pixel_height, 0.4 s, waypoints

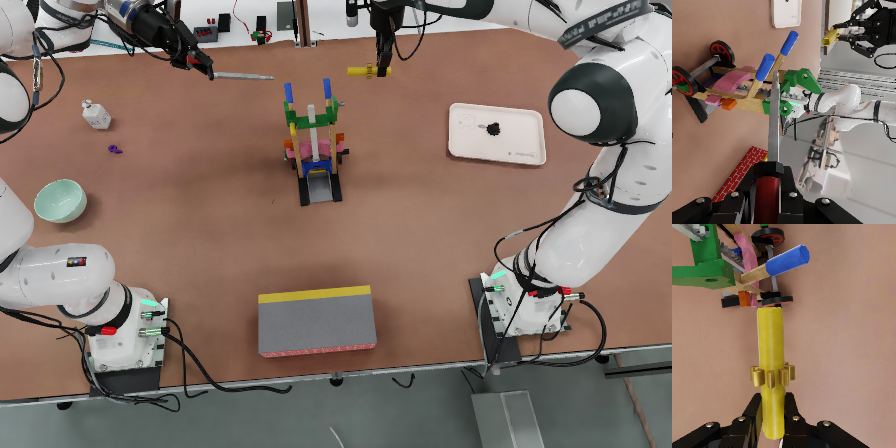R 105 719 762, 0 99 -12, -1 12 99, 21. L -321 678 736, 81 39 -44, 41 -91 -4, 22. Camera 1050, -1 91 42, 100 1 0

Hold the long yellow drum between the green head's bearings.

R332067351508491499479 L206065371500500500478
